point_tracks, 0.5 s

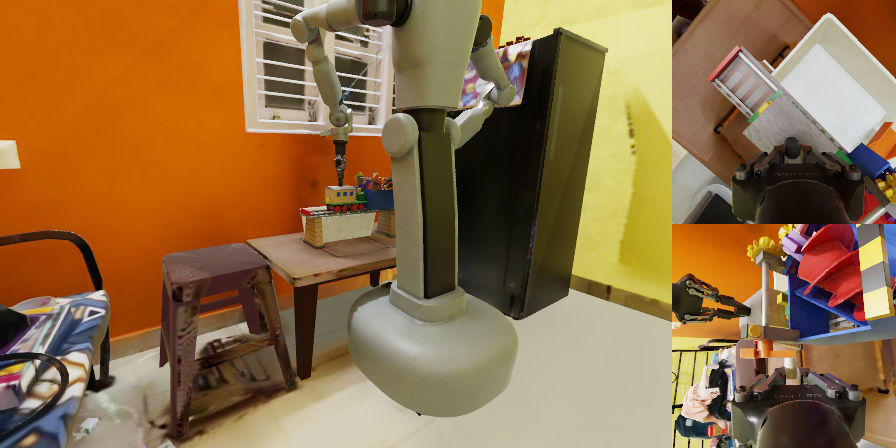R 221 -171 1428, -83 56 -6, 47 75 47, 16. L 22 -191 1448, 1 98 21, 25 -21 95, 20. Camera 450, 1 -97 -25
0: (406.0, 172.0, 1.434)
1: (383.0, 183.3, 1.419)
2: (386.1, 189.6, 1.436)
10: (340.4, 156.2, 1.422)
11: (341.6, 182.3, 1.467)
12: (339.6, 183.1, 1.429)

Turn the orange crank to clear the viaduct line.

0: (407.8, 162.0, 1.427)
1: (385.3, 174.6, 1.416)
2: (387.0, 178.2, 1.425)
10: (340.4, 156.2, 1.422)
11: (341.2, 182.5, 1.457)
12: (340.2, 182.9, 1.438)
